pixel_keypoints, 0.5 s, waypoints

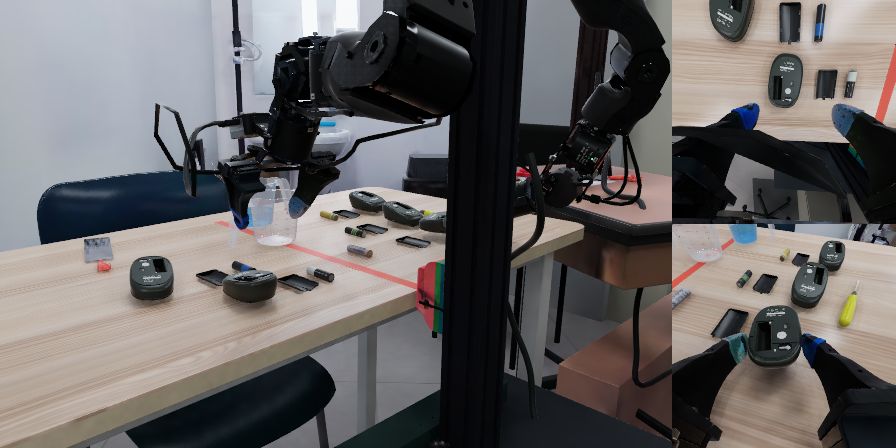R 213 -10 1070, -77 25 58, 53 -24 81, 57. L -86 -7 751, -28 82 50, 72 -17 68, 79. Camera 289, 0 -97 -24

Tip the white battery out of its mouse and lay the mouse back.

R678477505611505518621499492 L455368500463482502399502499
